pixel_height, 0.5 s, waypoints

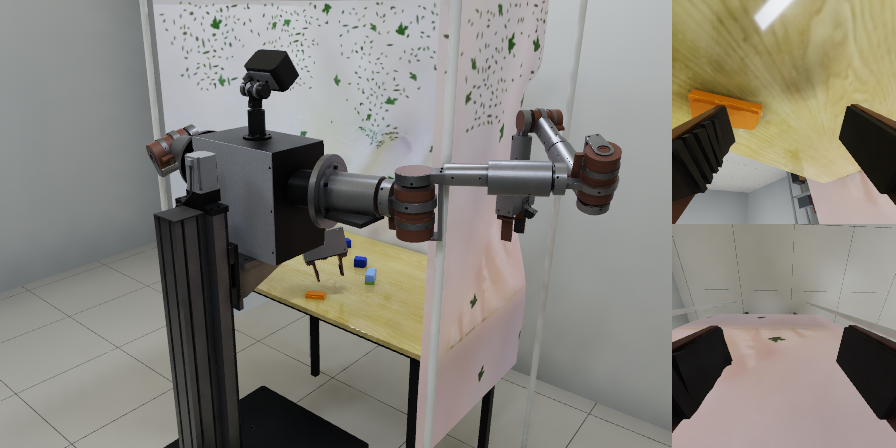R 456 541 1423, 0 100 -3, -63 -2 -78, 72. L -20 812 1744, 21 94 -25, 96 -16 23, 72. Camera 874, 0 34 94, 100 0 0

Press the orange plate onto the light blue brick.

R513232333 L315279063533546519500
